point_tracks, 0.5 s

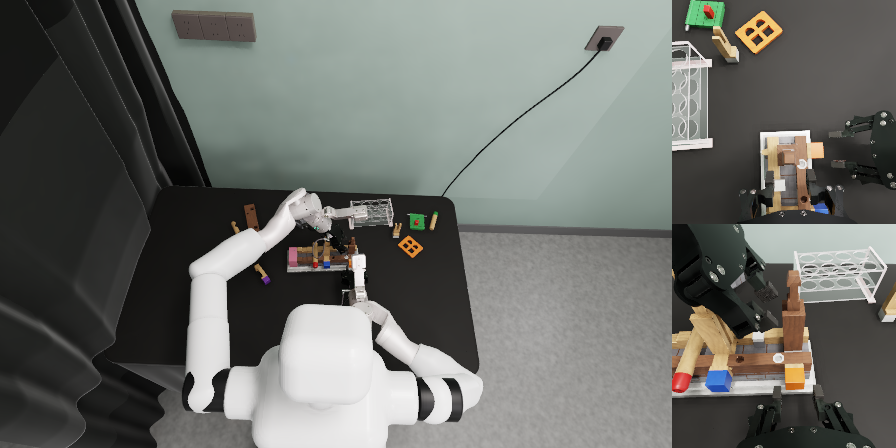R 59 159 1362, -6 -47 88, 100 -3 5, 32. L 26 64 1348, 47 45 76, 6 84 -53, 33. Camera 1309, 3 -53 -85
0: (356.9, 291.6, 1.256)
1: (345.7, 270.4, 1.361)
2: (360.7, 269.8, 1.363)
10: (326.4, 227.3, 1.256)
11: (344.2, 249.6, 1.333)
12: (343.2, 236.0, 1.362)

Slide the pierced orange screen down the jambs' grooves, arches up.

0: (356.9, 291.6, 1.256)
1: (345.8, 270.4, 1.361)
2: (360.6, 269.8, 1.363)
10: (326.4, 226.7, 1.254)
11: (344.4, 249.0, 1.331)
12: (343.4, 235.3, 1.360)
